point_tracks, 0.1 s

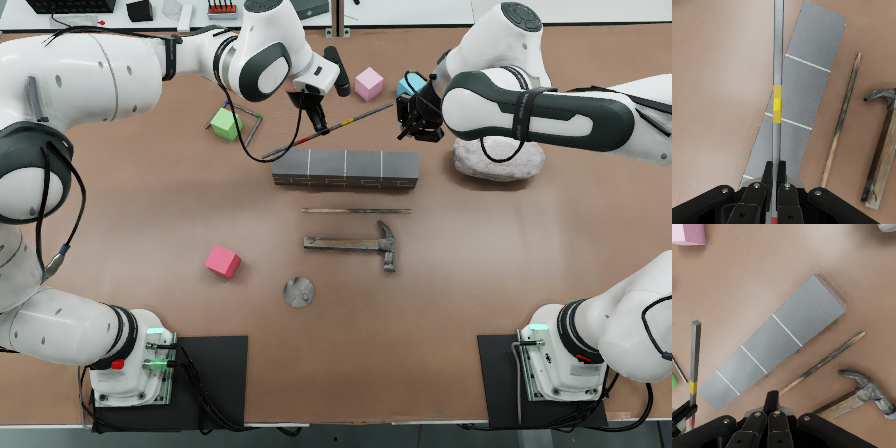R 151 -201 898, -34 30 89, 68 73 2, 0. L -30 -231 972, 27 41 87, 25 85 -47, 7. Camera 1037, -1 -35 -94
0: (432.7, 104.8, 0.791)
1: (400.0, 131.5, 0.898)
2: (406.0, 138.1, 0.898)
10: (307.8, 95.6, 0.867)
11: (325.2, 133.5, 0.966)
12: (322.6, 125.3, 0.979)

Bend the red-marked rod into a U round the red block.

0: (403.5, 96.7, 0.807)
1: (375.3, 124.2, 0.914)
2: (381.2, 130.6, 0.914)
10: (297.4, 92.3, 0.851)
11: (319.6, 129.5, 0.948)
12: (317.2, 123.7, 0.958)
